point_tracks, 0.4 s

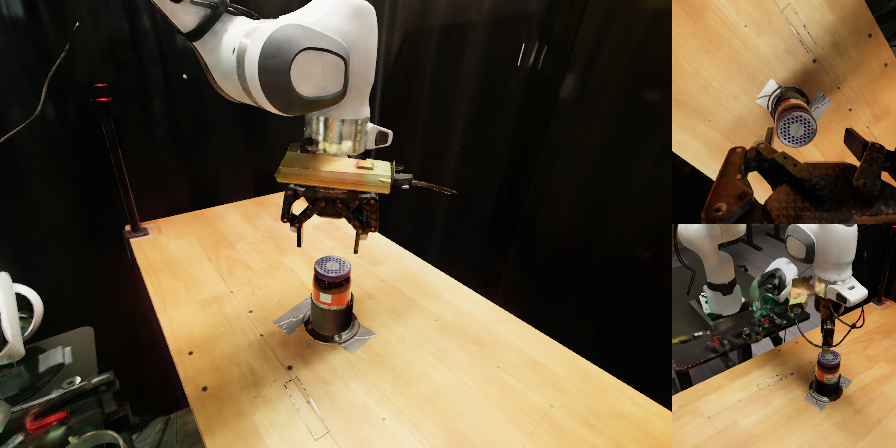R -13 42 549, -7 89 46, -99 -11 5, 89. Camera 472, 5 -88 -47
0: (332.8, 180.8, 0.494)
1: (360.6, 252.9, 0.546)
2: (295.5, 245.6, 0.552)

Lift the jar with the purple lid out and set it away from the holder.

0: (337.6, 182.6, 0.508)
1: (365.5, 251.1, 0.563)
2: (301.8, 246.9, 0.564)
